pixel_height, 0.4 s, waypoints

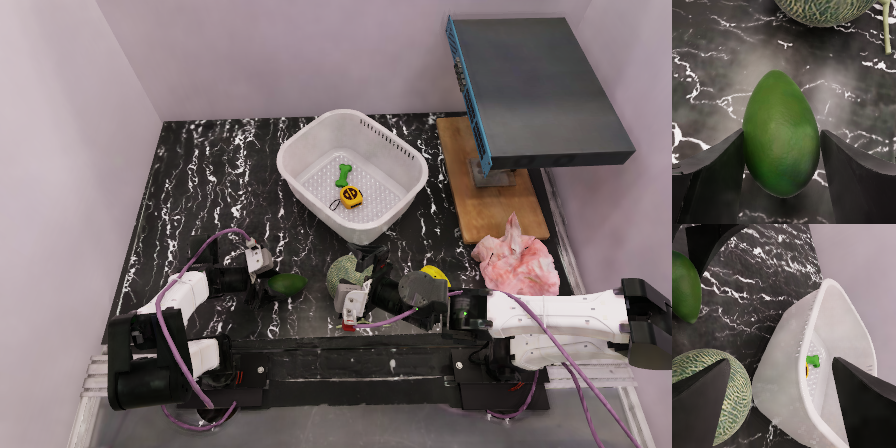R 7 730 325, -84 21 50, 20 -75 63, 75. L -152 900 359, 88 40 23, 28 -6 -96, 53. Camera 957, -2 87 50, 100 2 0

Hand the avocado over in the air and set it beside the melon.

R353269208499505494501 L279285039506500500459
